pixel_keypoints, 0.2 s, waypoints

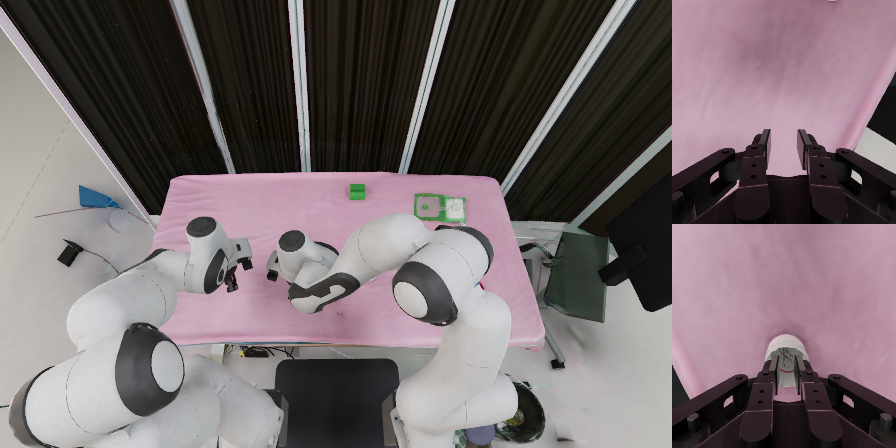R -118 220 1205, -2 54 84, 30 -80 52, 16. L -322 181 1136, -1 54 84, 36 79 -50, 26. Camera 1199, 2 -54 -84

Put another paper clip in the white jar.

R462576498462608496467590500 L388561500399596500396577500
